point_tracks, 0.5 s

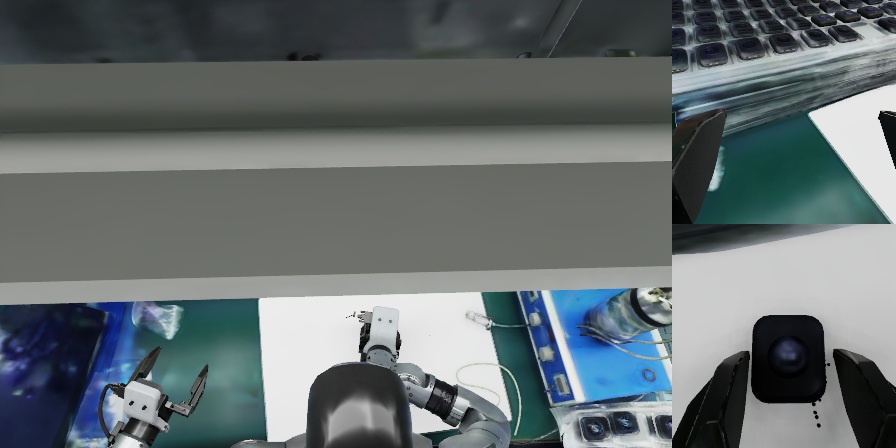R 91 216 1033, 9 -30 95, 98 17 -4, 46. L -258 229 827, 33 -73 60, 94 32 -13, 82. Camera 1050, 2 -39 -92
0: (379.4, 360.5, 0.919)
1: (364.5, 325.2, 1.034)
2: (395.8, 330.9, 1.031)
10: (140.2, 433.0, 0.756)
11: (208.7, 373.1, 0.821)
12: (153.7, 351.3, 0.834)

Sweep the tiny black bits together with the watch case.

0: (388.2, 366.3, 0.905)
1: (371.9, 331.0, 1.020)
2: (399.0, 333.9, 1.018)
10: (140.2, 433.0, 0.756)
11: (208.8, 373.1, 0.821)
12: (153.7, 351.2, 0.833)
